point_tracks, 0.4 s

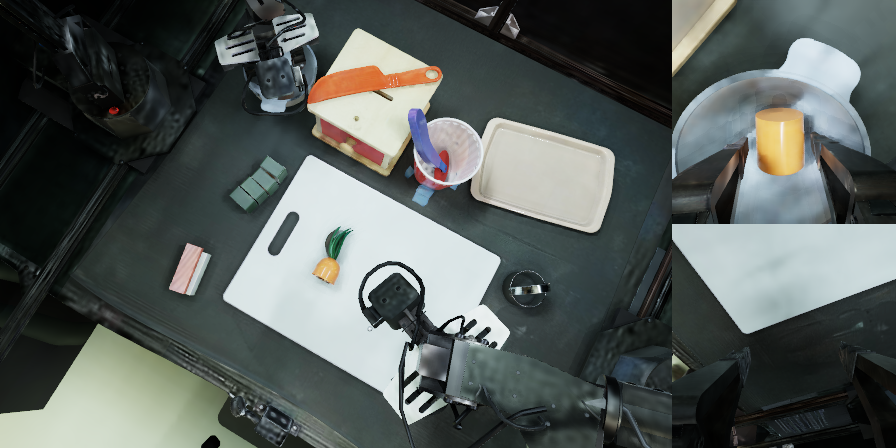R 137 184 565, 12 27 95, 77 -63 8, 68. L -96 -250 732, 6 31 95, -96 28 -3, 48. Camera 705, 0 -16 -99
0: (453.2, 368.3, 0.451)
1: (415.0, 386.2, 0.562)
2: (465.5, 342.3, 0.569)
10: (264.0, 24.4, 0.618)
11: (260.3, 82.8, 0.731)
12: (298.8, 71.9, 0.733)

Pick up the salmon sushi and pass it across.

0: (456.5, 370.5, 0.443)
1: (414.9, 388.0, 0.553)
2: (465.5, 342.6, 0.562)
10: (261.6, 14.5, 0.595)
11: (256.7, 76.9, 0.707)
12: (296.8, 66.2, 0.710)
